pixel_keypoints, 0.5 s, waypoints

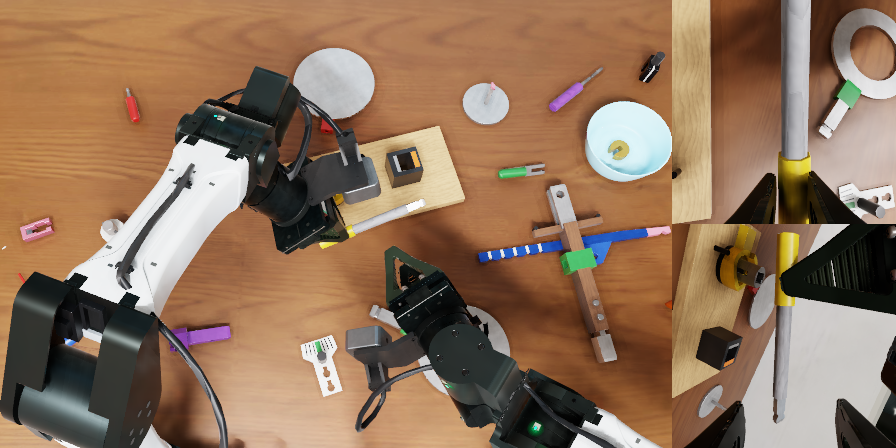R 76 46 754, -38 -69 62, -42 -47 -78, 40. L 2 9 804, 58 38 72, 20 79 -58, 14. Camera 898, 0 -33 -94

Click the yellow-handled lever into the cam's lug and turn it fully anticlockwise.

R616683494573570491556539495 L437450477508519482505497471
